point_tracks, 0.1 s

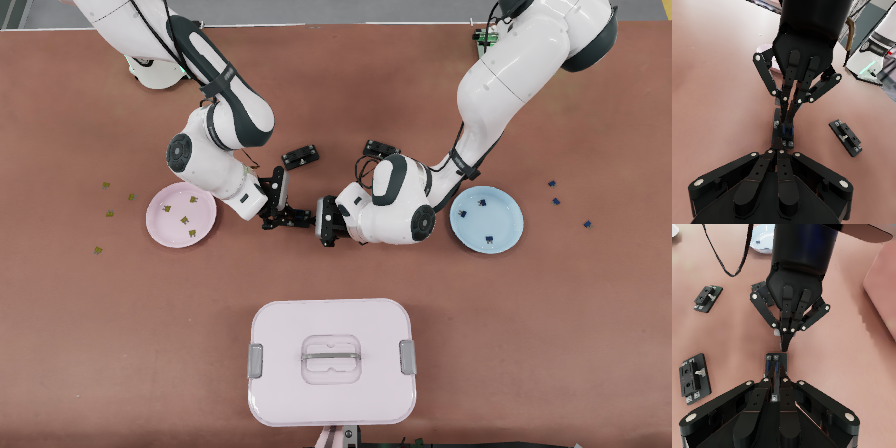R -115 -26 1048, 49 29 82, -10 96 -28, 10. L -60 -8 1055, -65 -2 76, 7 -100 4, 0. Camera 1034, -2 -35 -94
0: (259.1, 197.2, 0.950)
1: (290.8, 207.9, 1.052)
2: (289.3, 219.3, 1.044)
10: (343.6, 221.6, 0.964)
11: (312.4, 217.0, 1.056)
12: (311.7, 225.0, 1.055)

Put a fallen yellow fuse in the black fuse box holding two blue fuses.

0: (256.6, 191.8, 0.941)
1: (288.8, 202.6, 1.044)
2: (287.2, 214.0, 1.036)
10: (344.4, 219.4, 0.962)
11: (312.8, 214.2, 1.054)
12: (312.2, 222.1, 1.053)
